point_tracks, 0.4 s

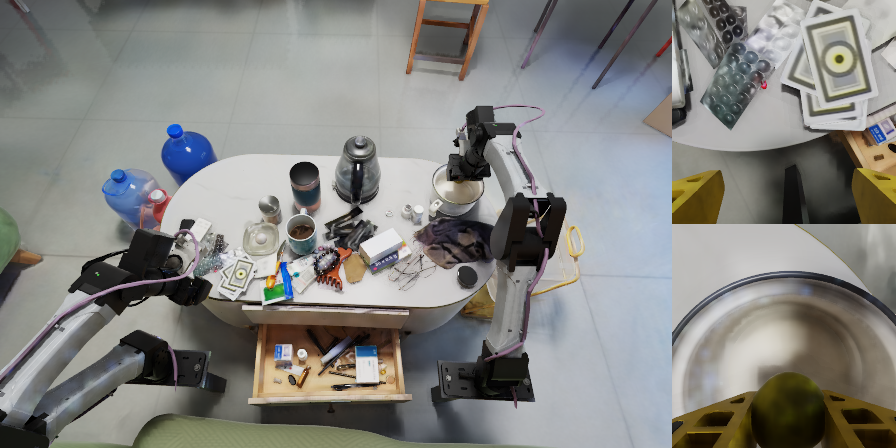R 348 -132 1002, 1 24 97, 100 0 -1, 28. L -336 132 833, 20 13 97, 89 40 -23, 66. Camera 901, -1 -50 -87
0: (474.9, 159.5, 0.886)
1: (450.8, 177.4, 1.002)
2: (467.8, 177.4, 1.002)
10: (157.8, 281.7, 0.717)
11: (207.6, 288.4, 0.823)
12: (178.5, 272.5, 0.843)

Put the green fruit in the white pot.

0: (469.5, 167.4, 0.921)
1: (447.9, 185.4, 1.036)
2: (462.6, 185.4, 1.036)
10: (157.8, 281.8, 0.717)
11: (207.6, 288.3, 0.823)
12: (178.6, 272.5, 0.843)
